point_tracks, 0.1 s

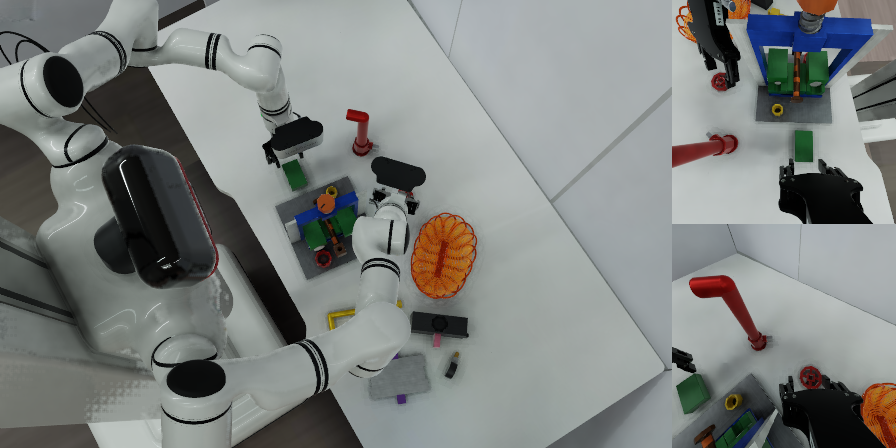R 125 -56 1368, 14 -24 96, 95 29 -7, 54. L -100 -142 1390, 6 40 92, -92 39 -10, 46. Camera 1347, -1 -27 -96
0: (393.5, 209.4, 1.252)
1: (379.6, 191.7, 1.370)
2: (414.0, 202.1, 1.365)
10: (280.3, 126.1, 1.280)
11: (273.8, 162.4, 1.387)
12: (302.8, 150.5, 1.394)

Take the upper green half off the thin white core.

0: (404.5, 224.6, 1.214)
1: (385.3, 207.4, 1.331)
2: (421.7, 212.8, 1.328)
10: (280.3, 126.1, 1.280)
11: (273.8, 162.5, 1.387)
12: (302.9, 150.5, 1.394)
